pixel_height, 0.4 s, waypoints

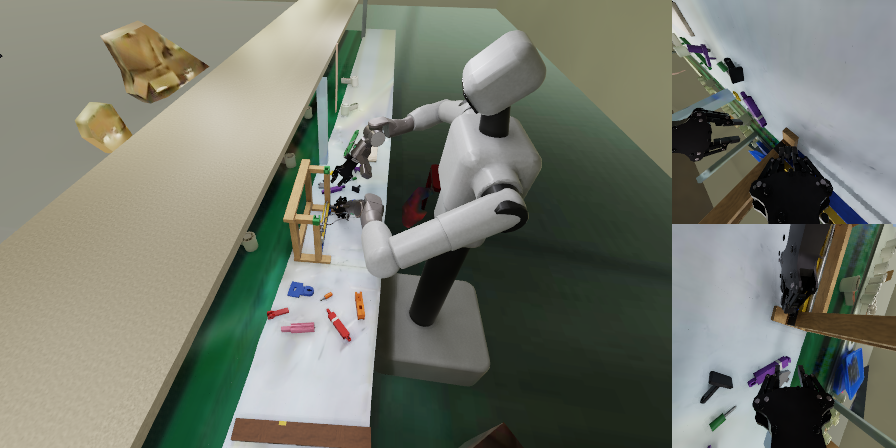R 4 827 1080, -59 79 -20, -77 -62 -18, 32. L 2 870 962, -43 61 67, -8 71 -70, 14. Camera 906, 0 71 70, 100 0 0

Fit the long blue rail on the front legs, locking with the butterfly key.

R336182079500500500501 L336207036500500500510
